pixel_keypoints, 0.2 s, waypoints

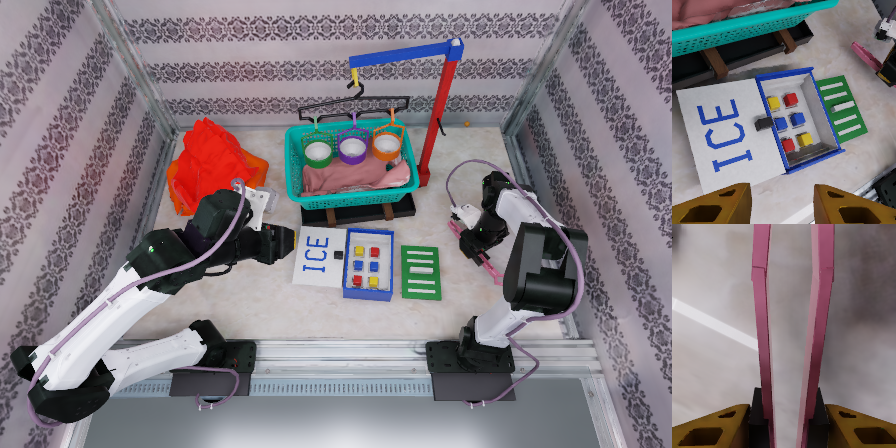R 365 67 976, 3 51 86, 87 -44 24, 29. L -99 24 726, 59 -10 80, 81 13 -58, 26. Camera 945, -2 -50 -87

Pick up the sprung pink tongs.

R655497488637537490642530485 L400532500457521502442515497
